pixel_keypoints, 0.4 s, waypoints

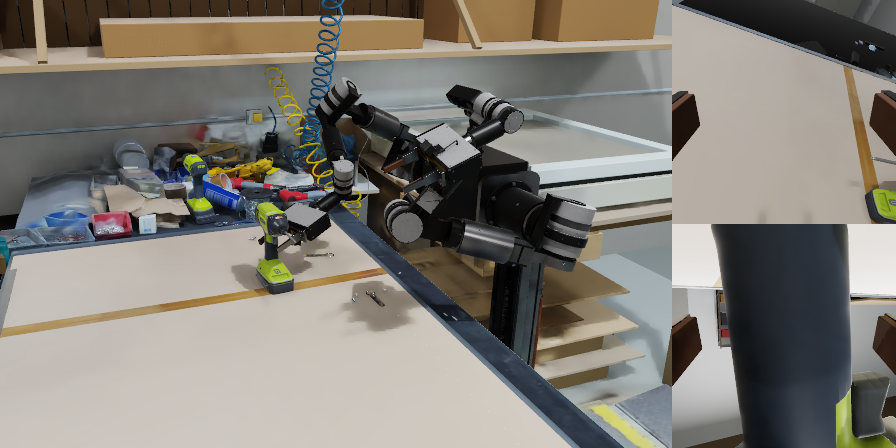R -177 56 1744, -68 52 -52, 70 24 -67, 73. L 133 -98 1344, -87 45 -19, -44 -57 69, 74. Camera 757, 0 -94 -34

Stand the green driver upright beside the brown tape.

R470495504428521506451536503
